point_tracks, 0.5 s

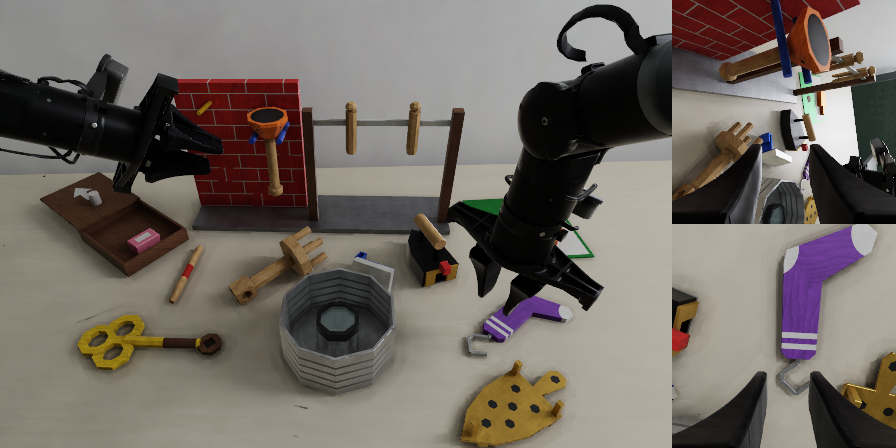R 184 78 511, -1 73 68, 66 51 -55, 26. L -154 -82 534, 78 14 60, 56 -57 -60, 30. Camera 452, -2 -78 -62
0: (532.8, 213.3, 0.429)
1: (483.5, 281.5, 0.523)
2: (518.6, 306.0, 0.498)
10: (91.0, 126.3, 0.462)
11: (213.0, 139.4, 0.519)
12: (196.5, 167.4, 0.549)

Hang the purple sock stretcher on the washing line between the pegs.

0: (535.9, 213.6, 0.431)
1: (487.6, 283.5, 0.523)
2: (523.1, 307.8, 0.497)
10: (90.9, 126.4, 0.462)
11: (213.1, 139.2, 0.519)
12: (196.3, 167.8, 0.549)
